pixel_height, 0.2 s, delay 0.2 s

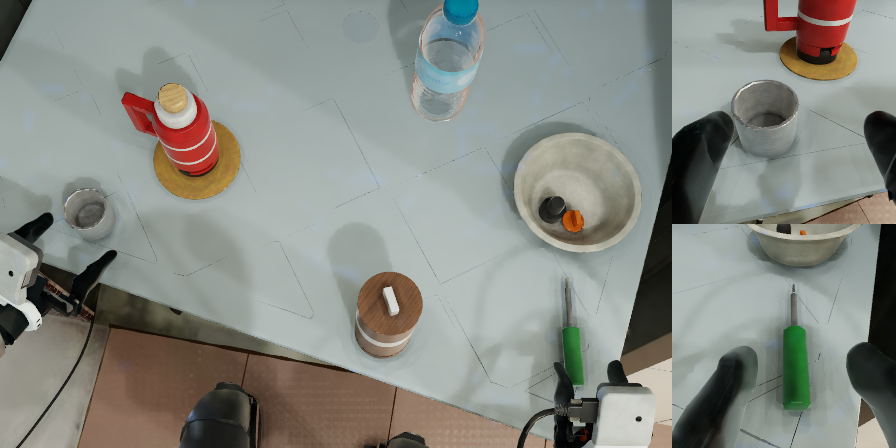R 255 885 119, 1 41 91, 100 1 -1, 43. L -273 872 256, 48 37 79, 85 -1 -52, 69. Camera 937, 0 95 30, 100 0 0

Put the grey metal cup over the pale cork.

R587372052500500500501 L059257050506480497501
